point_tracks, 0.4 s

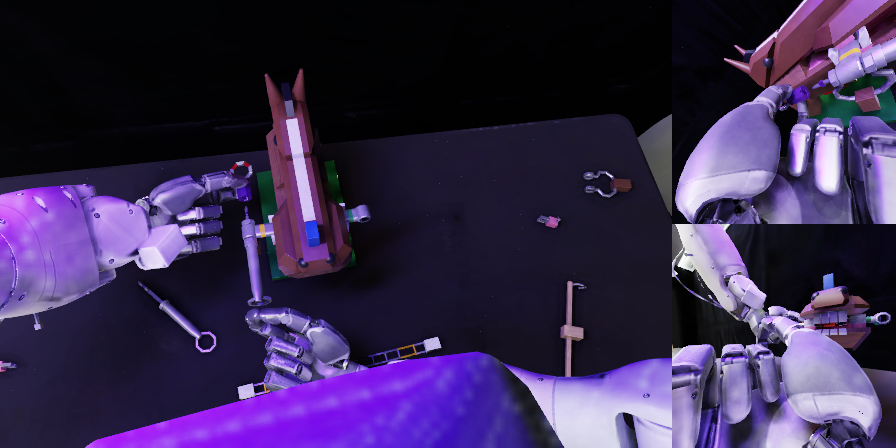R -92 105 672, -52 -67 -52, 85 -34 -40, 0, tips -41 -88 188, -40 -96 192, -27 -77 97, -7 -80 92, 12 -87 82. L -123 -51 737, 93 -34 16, -1 39 92, 15, tips -44 79 187, -43 109 193, -27 81 96, -7 82 90, 12 88 79. Camera 798, 0 -42 -91
0: (313.8, 363.5, 0.735)
1: (253.9, 312.4, 0.676)
2: (267.0, 307.8, 0.668)
3: (-0.041, -0.088, 0.188)
4: (-0.040, -0.096, 0.192)
5: (-0.027, -0.077, 0.097)
6: (-0.007, -0.080, 0.092)
7: (0.012, -0.087, 0.082)
10: (156.0, 216.1, 0.718)
11: (245.7, 191.2, 0.753)
12: (241.9, 179.4, 0.721)
13: (-0.044, 0.079, 0.187)
14: (-0.043, 0.109, 0.193)
15: (-0.027, 0.081, 0.096)
16: (-0.007, 0.082, 0.090)
17: (0.012, 0.088, 0.079)

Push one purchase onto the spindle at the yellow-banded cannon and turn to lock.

0: (313.1, 360.2, 0.737)
1: (253.4, 309.0, 0.678)
2: (266.4, 304.4, 0.670)
4: (-0.040, -0.095, 0.192)
10: (155.9, 216.1, 0.718)
11: (244.8, 188.9, 0.746)
12: (242.7, 182.1, 0.728)
